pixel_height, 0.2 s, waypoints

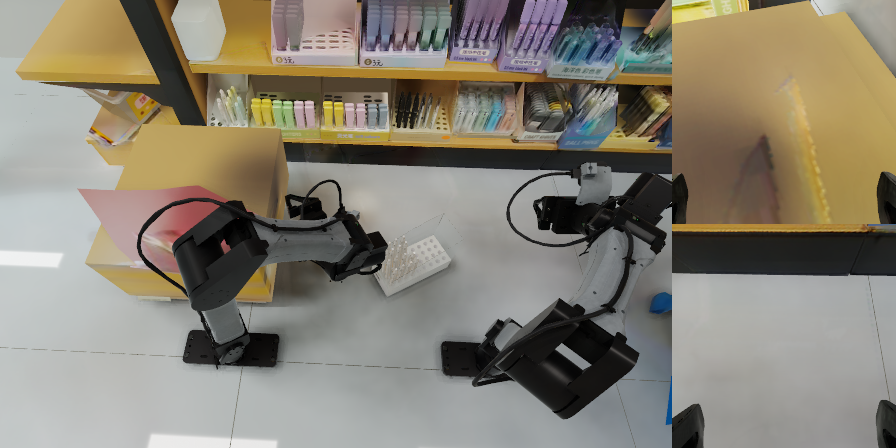R 455 657 424, -1 66 75, 100 1 0, 84. L -94 704 427, -55 30 78, 4 94 -33, 92. Camera 857, 0 87 50, 100 0 0

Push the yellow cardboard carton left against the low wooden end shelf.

R559205200 L288214160503500508499
